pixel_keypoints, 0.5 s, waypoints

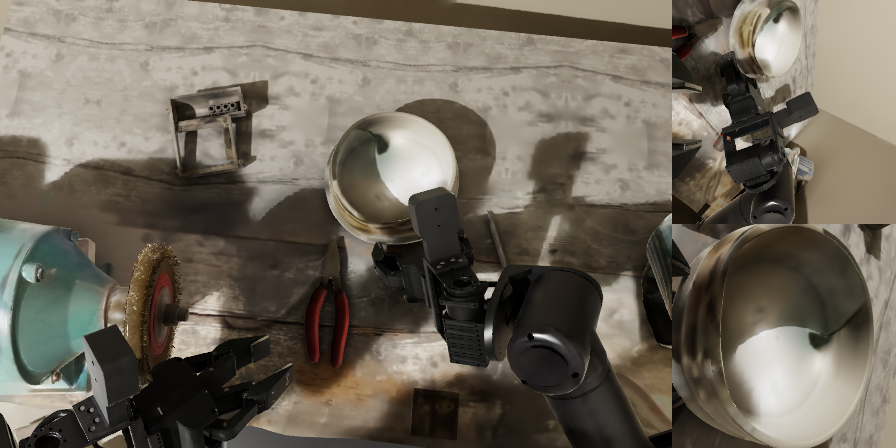R 103 23 901, -19 -38 91, 96 -27 9, 84. L -66 142 664, 81 -35 48, 59 53 -61, 36. Camera 883, 0 -29 -96

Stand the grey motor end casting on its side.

R610579459548533466609501461 L339675478450613519434587488
